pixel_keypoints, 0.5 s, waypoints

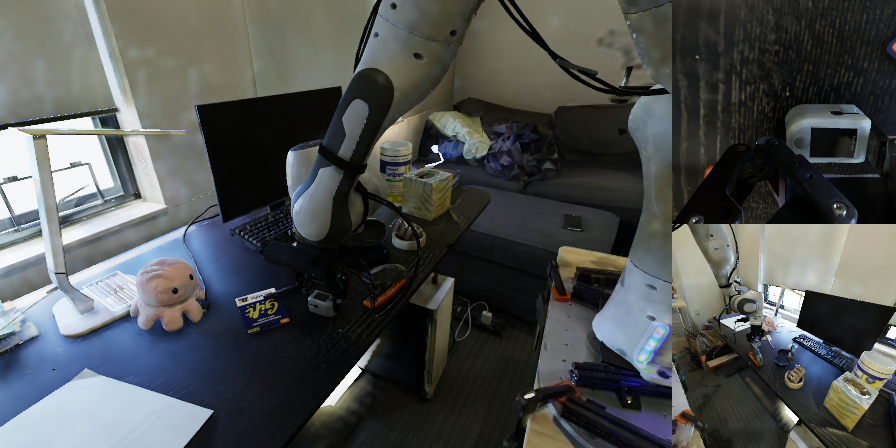R -26 170 764, 6 90 44, -88 -16 44, 61. Camera 506, -5 -90 -44

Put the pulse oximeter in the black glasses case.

R484529488496606501480598478
